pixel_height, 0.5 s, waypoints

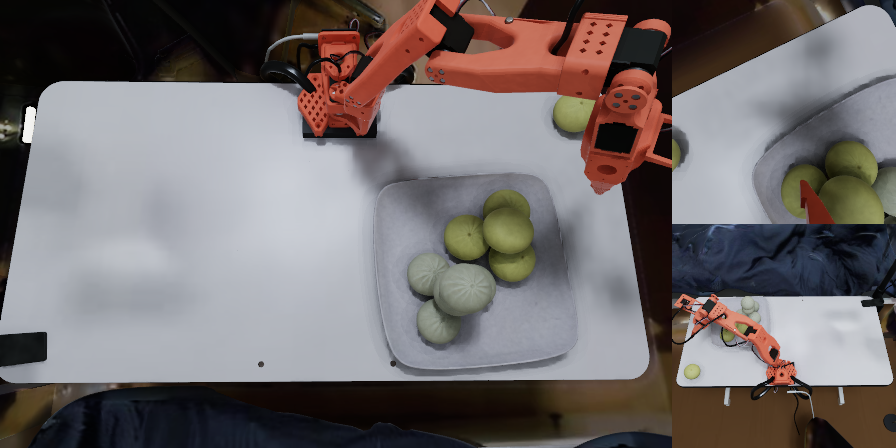R 280 390 146, 39 89 -23, -46 -3 -89, 70. Camera 531, 2 97 23, 100 -2 0

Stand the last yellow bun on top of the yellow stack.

R590109061499450504501
